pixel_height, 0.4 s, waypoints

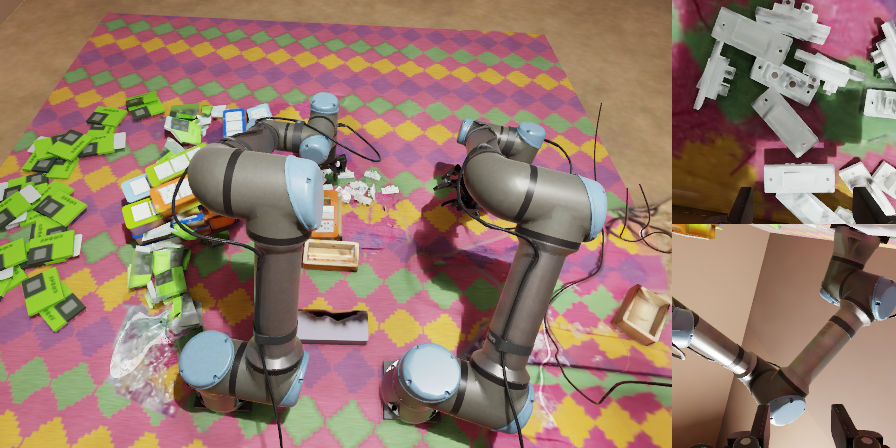R 296 817 628, -87 -19 -45, 38 31 -87, 44. L -20 999 826, 0 100 0, 98 0 18, 68. Camera 1062, 2 84 55, 100 -2 0

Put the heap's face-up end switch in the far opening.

R442195244500500500500 L324187028500500500499
